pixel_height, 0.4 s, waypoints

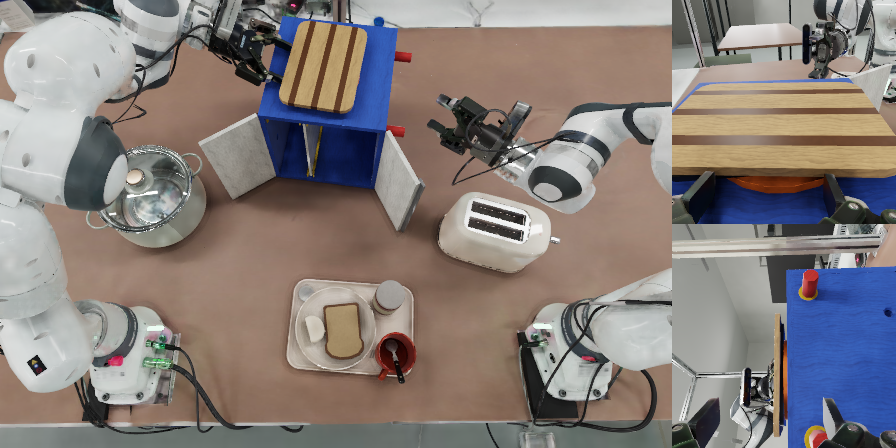R 210 731 533, -80 0 60, 0 100 0, 82. L -114 730 659, 90 41 -13, -15 2 -99, 85. Camera 1036, 0 94 35, 100 0 0

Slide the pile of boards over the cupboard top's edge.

R433111305500500500499 L300069302499499502500
